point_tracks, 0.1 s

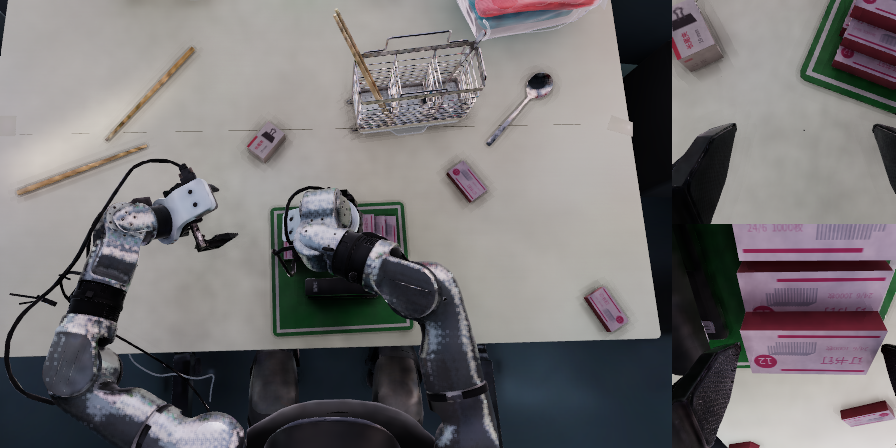R 28 15 812, 25 19 95, -2 -98 20, 79. L -181 -17 794, 63 -14 76, 42 89 -18, 78. Camera 863, 1 -21 -98
0: (335.0, 218.6, 0.698)
1: (354.1, 263.3, 0.802)
2: (352.5, 204.2, 0.822)
10: (154.9, 223.5, 0.702)
11: (234.7, 240.6, 0.785)
12: (211.8, 186.5, 0.803)

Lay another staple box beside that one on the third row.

0: (335.2, 217.3, 0.689)
1: (354.5, 262.9, 0.792)
2: (352.8, 202.9, 0.813)
10: (154.9, 223.5, 0.702)
11: (234.8, 240.9, 0.784)
12: (211.8, 186.2, 0.803)
